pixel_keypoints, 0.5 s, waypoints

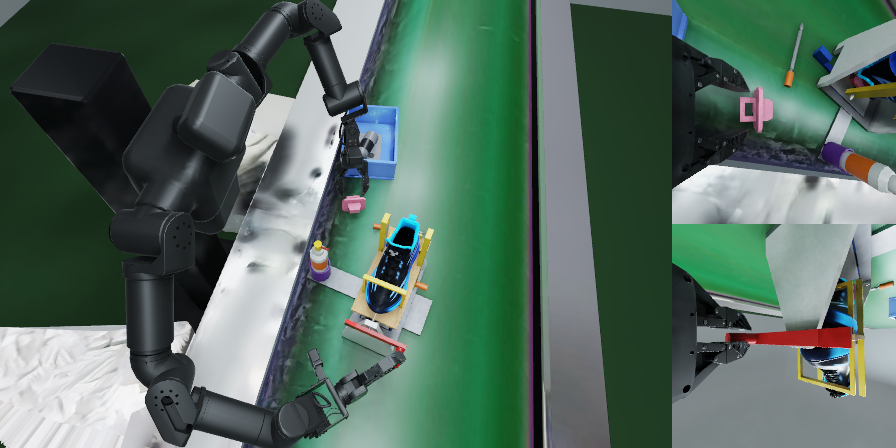R 155 328 996, 86 -44 25, -1 -52 -85, 20. L 58 -104 1433, 4 87 49, -100 7 -4, 68. Camera 1197, -1 -52 -86

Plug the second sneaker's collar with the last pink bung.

R522738500562700491564696509 L516414506503463506531461506
